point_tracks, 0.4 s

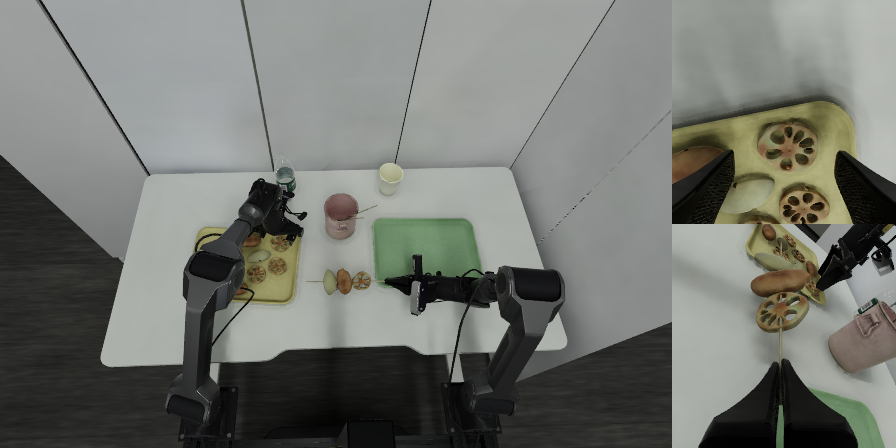R 142 151 1036, -88 -6 48, 1 -99 -10, 1. L -166 36 1125, -1 49 87, 96 25 -13, 77. Camera 1034, 2 -50 -86
0: (435.7, 287.6, 0.979)
1: (389.9, 285.4, 1.037)
2: (390.1, 277.5, 1.035)
10: (272.1, 215.6, 1.020)
11: (293.9, 241.1, 1.119)
12: (261.7, 232.5, 1.131)

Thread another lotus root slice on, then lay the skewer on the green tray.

0: (435.7, 287.6, 0.979)
1: (389.9, 285.2, 1.037)
2: (390.1, 277.7, 1.035)
10: (274.0, 217.7, 1.035)
11: (293.3, 243.5, 1.133)
12: (264.3, 235.4, 1.144)
